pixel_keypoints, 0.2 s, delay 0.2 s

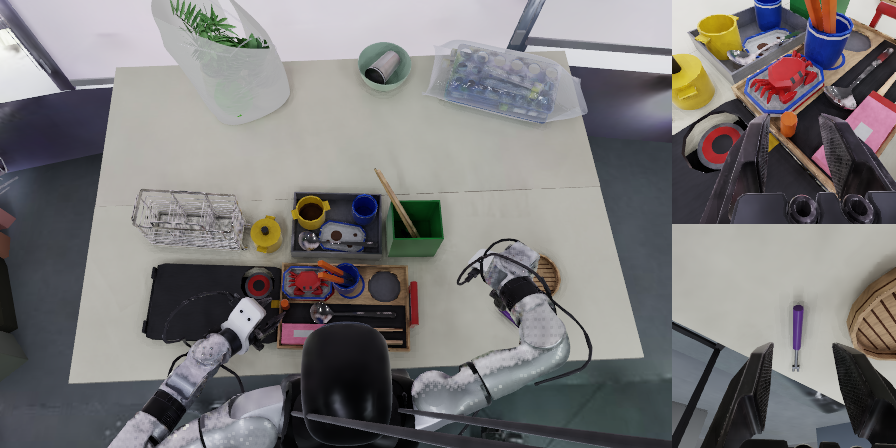R 352 157 1052, 19 53 83, 69 -67 27, 40. L -120 166 1003, 60 -39 70, 72 64 -26, 34. Camera 1103, 0 -37 -93

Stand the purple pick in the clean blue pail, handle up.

R676589527662640526677612524 L393677500449643499428611501
